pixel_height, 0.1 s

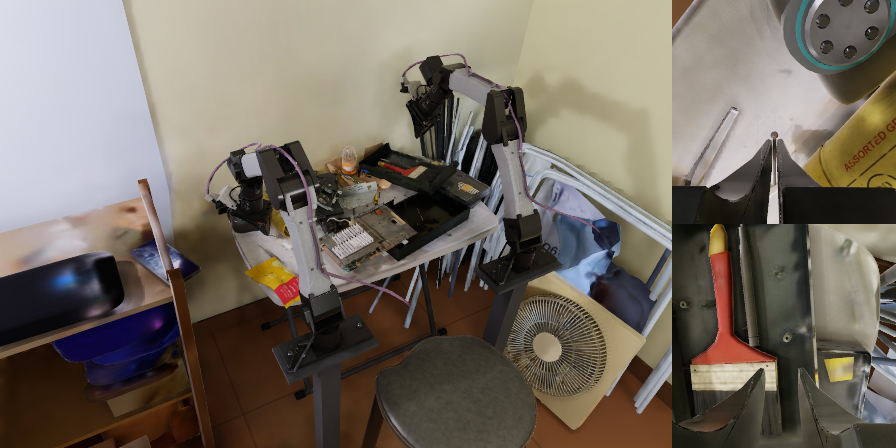R 272 779 1426, -36 85 39, 74 1 67, 21. L -199 894 1063, -11 97 19, 30 -15 94, 3. Camera 930, 0 63 77, 100 0 0

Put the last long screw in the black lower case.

R419133152 L263207112513511505497
